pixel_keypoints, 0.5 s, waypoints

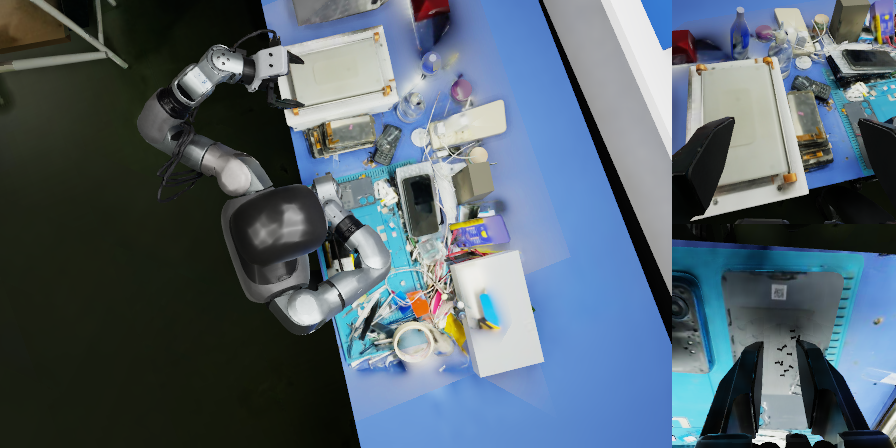R -18 -63 1204, 1 8 100, -24 -97 8, 20. L -74 -283 967, 83 4 56, 0 100 -8, 82. Camera 1225, -1 -5 -100

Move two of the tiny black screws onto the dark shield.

R490445503494464504491446503 L408272500
